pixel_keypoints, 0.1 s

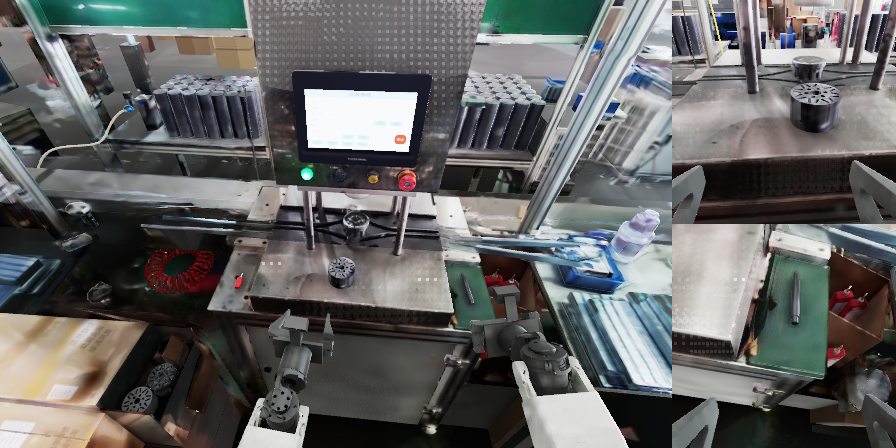R 355 220 741, 8 -7 99, 98 -15 -9, 89. L -64 212 758, 15 -58 80, 99 11 -11, 89. Base. Camera 742, 0 -74 -67

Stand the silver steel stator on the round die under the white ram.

R683681500635651500681642500 L459710500495643500449633500 B507493500
